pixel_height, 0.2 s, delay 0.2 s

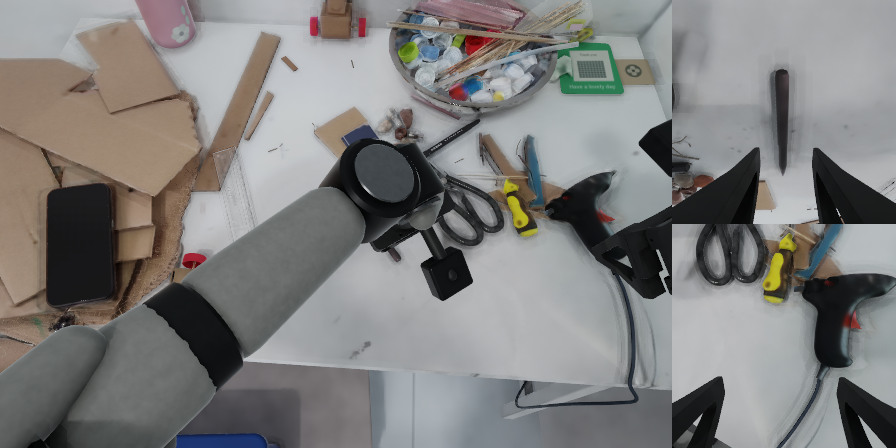R 292 442 212, -21 88 43, 90 0 44, 71. L 46 518 274, -13 97 22, -86 0 -51, 33. Camera 575, -3 88 47, 100 3 0

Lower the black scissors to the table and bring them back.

R631240134500500500501 L389232045501499500499
